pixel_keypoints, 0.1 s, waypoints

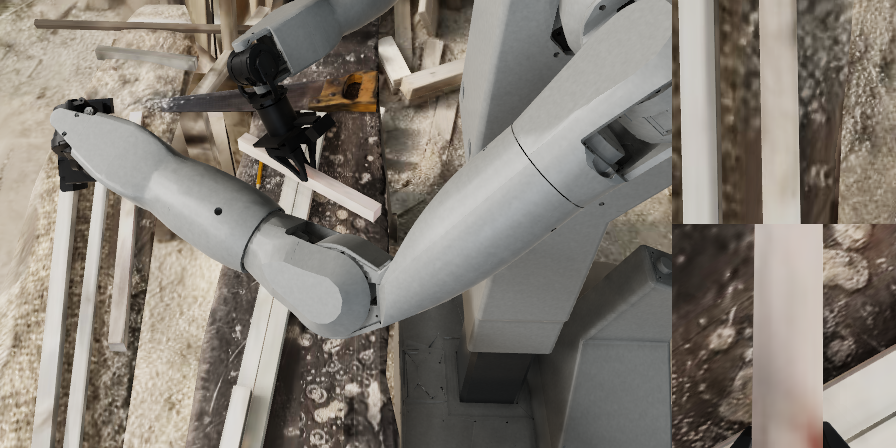R -51 -91 1328, 41 79 46, -60 61 -52, 23. L -365 -74 1248, -4 26 96, 99 -9 6, 89. Camera 1024, 0 -64 -77

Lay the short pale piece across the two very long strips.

R433310521468386522463396530 L260396499314429500244437499
